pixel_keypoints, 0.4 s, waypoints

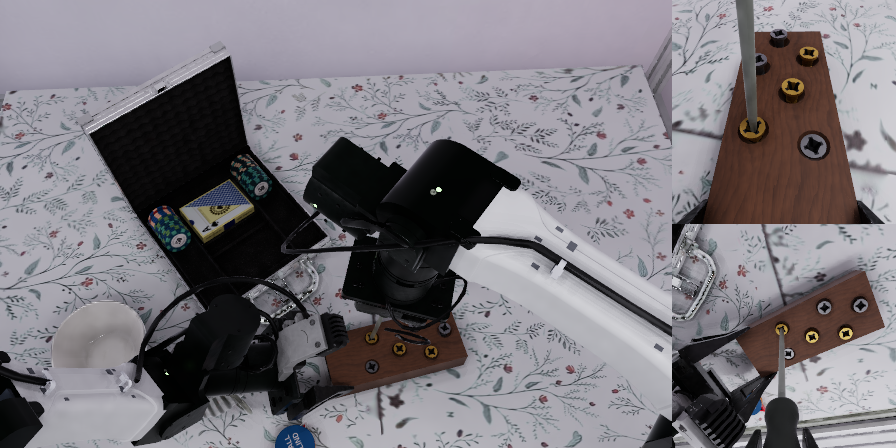R 55 87 663, -7 44 90, 97 24 -4, 23. L 1 176 792, 86 5 51, 24 84 -49, 72. Camera 811, -2 -50 -87

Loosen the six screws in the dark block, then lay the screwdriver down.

R574559516548629508562612521 L414714500506734513496677488
